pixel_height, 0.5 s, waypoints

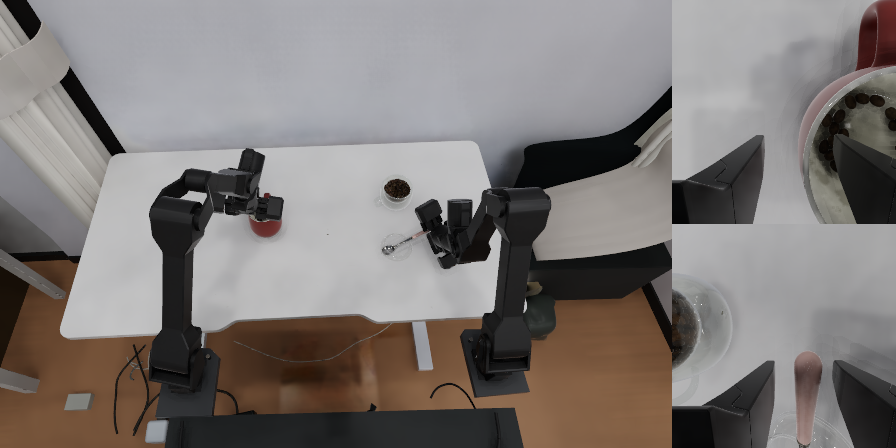R 259 985 571, -23 74 63, 46 65 -60, 29. L -236 957 612, -14 94 31, 98 16 -6, 35. Camera 1032, 1 86 51, 100 -1 0

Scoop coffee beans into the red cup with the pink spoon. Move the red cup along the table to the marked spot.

R427230047501500500471 L248212075500501500465
